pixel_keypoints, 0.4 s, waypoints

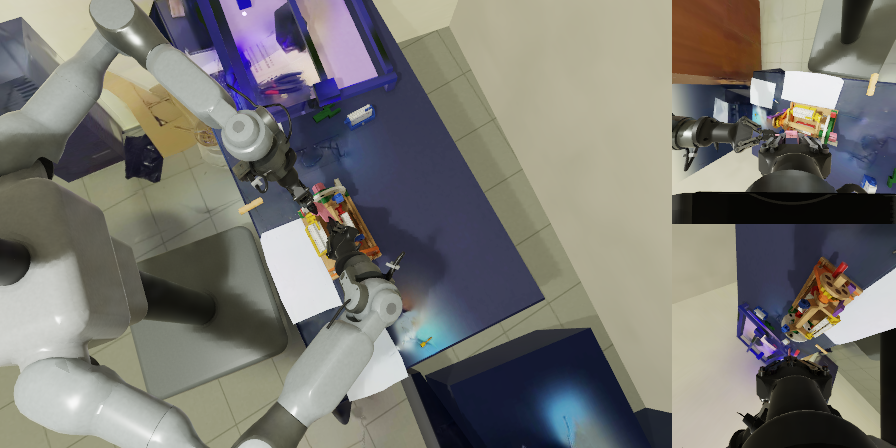R -16 -12 1089, -30 -55 78, -49 79 37, 3. L -57 -38 1076, 38 49 79, -50 -60 62, 27. Camera 1344, 0 -25 -97

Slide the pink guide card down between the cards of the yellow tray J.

R509536499497484497490500501 L454436498475474490478481506
